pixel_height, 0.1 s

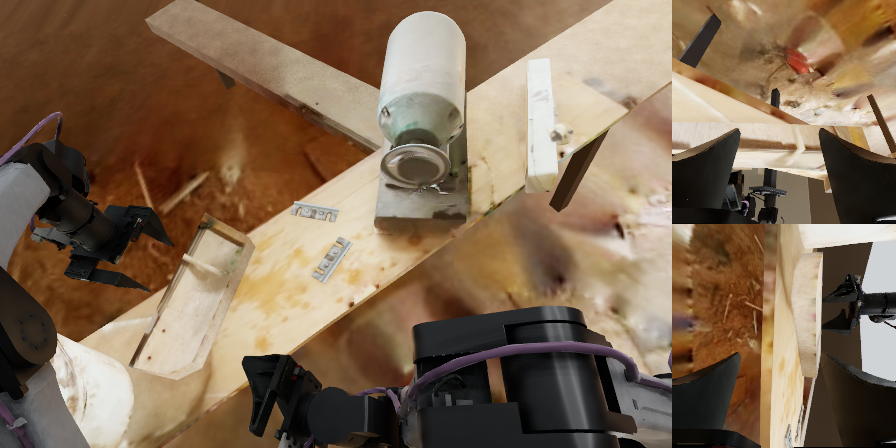R -208 654 132, -94 27 20, -21 -95 24, 86. L -409 629 322, 10 99 -4, 26 1 96, 85. Camera 670, -13 85 51, 99 15 0

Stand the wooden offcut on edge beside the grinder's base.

R256386020498497503501 L166277024499509500501
